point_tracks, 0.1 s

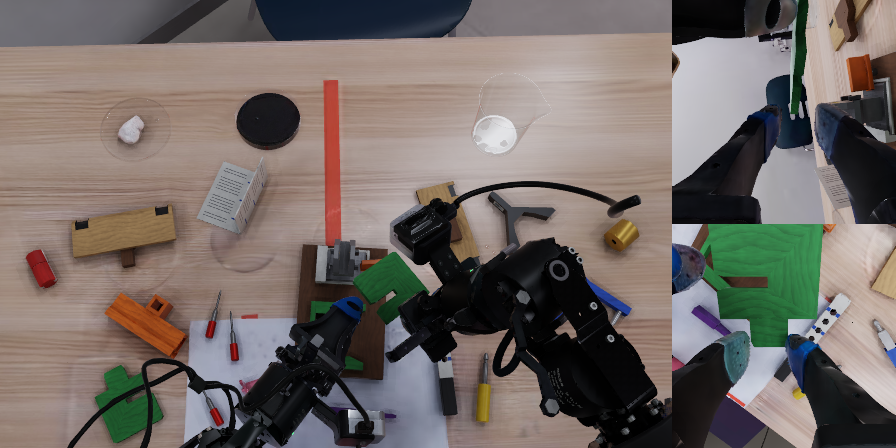R 86 95 706, -32 24 92, 78 -48 40, 23. L 18 87 708, 59 -67 45, -16 46 88, 21. Camera 814, 0 -33 -94
0: (480.4, 300.2, 0.596)
1: (404.5, 328.2, 0.697)
2: (435.3, 305.5, 0.715)
10: (280.4, 400.3, 0.653)
11: (349.9, 315.5, 0.726)
12: (357.1, 301.3, 0.690)

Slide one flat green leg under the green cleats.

0: (483.4, 299.4, 0.593)
1: (411.5, 323.7, 0.697)
2: (434.7, 306.4, 0.710)
10: (288.6, 396.7, 0.656)
11: (356.4, 312.1, 0.729)
12: (364.2, 298.1, 0.693)
